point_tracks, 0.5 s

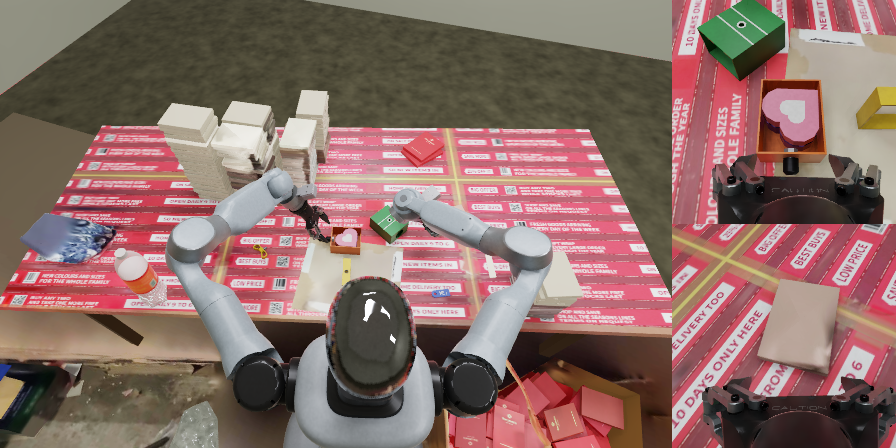R 344 -3 1367, 43 20 88, 50 76 -42, 100. L -29 31 1332, 51 52 69, -8 82 -56, 80. Camera 1192, -2 -56 -83
0: (421.8, 216.1, 1.261)
1: (419.5, 211.2, 1.392)
2: (439.4, 235.9, 1.341)
10: (309.2, 214.8, 1.249)
11: (326.8, 244.5, 1.303)
12: (329.2, 221.2, 1.360)

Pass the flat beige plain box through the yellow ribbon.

0: (424.8, 208.4, 1.281)
1: (426.0, 207.2, 1.411)
2: (442.1, 232.4, 1.349)
10: (309.2, 214.8, 1.250)
11: (326.7, 244.5, 1.304)
12: (329.2, 221.2, 1.360)
